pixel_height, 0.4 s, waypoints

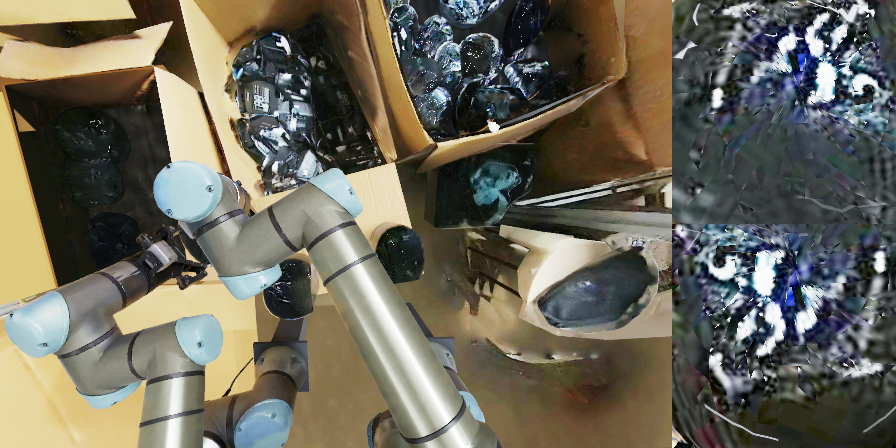R -211 640 -40, -11 99 -12, -61 2 79, 88. L -327 638 -130, 24 95 19, 62 0 -79, 88. Camera 1089, 1 99 -13, 100 -1 0

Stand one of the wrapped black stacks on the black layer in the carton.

R232208450500500501500 L187244452500501500500
